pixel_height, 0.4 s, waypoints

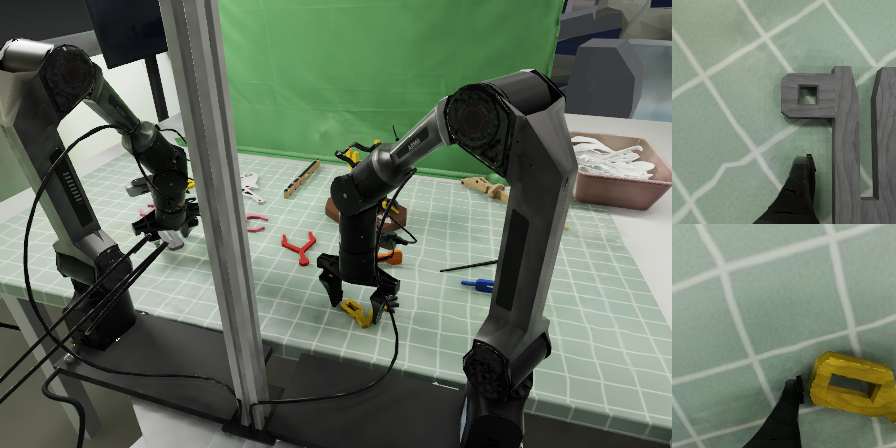R 35 512 547, 1 100 -2, 85 -1 -52, 74. L -358 516 769, -32 86 39, 78 1 62, 54. Camera 531, 0 54 84, 100 0 0

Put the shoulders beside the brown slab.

R357306018500500500500 L170236013501500500501
